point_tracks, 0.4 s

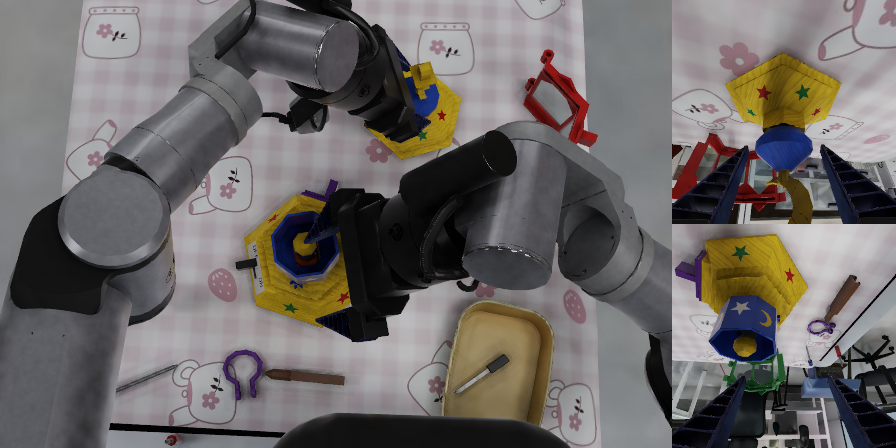R -18 58 812, -50 26 82, 15 97 -21, 84. L 98 -161 960, 48 5 88, -28 -94 21, 73. Camera 968, 0 -21 -98
0: (381.7, 253.6, 0.713)
1: (312.0, 231.7, 0.822)
2: (326.5, 327.4, 0.801)
10: (372.5, 74.5, 0.855)
11: (403.1, 62.2, 0.970)
12: (425.7, 129.4, 0.951)

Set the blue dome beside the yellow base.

0: (382.0, 253.3, 0.713)
1: (312.1, 231.0, 0.823)
2: (326.8, 327.9, 0.801)
10: (375.7, 75.6, 0.861)
11: (405.7, 63.1, 0.976)
12: (428.7, 130.5, 0.956)
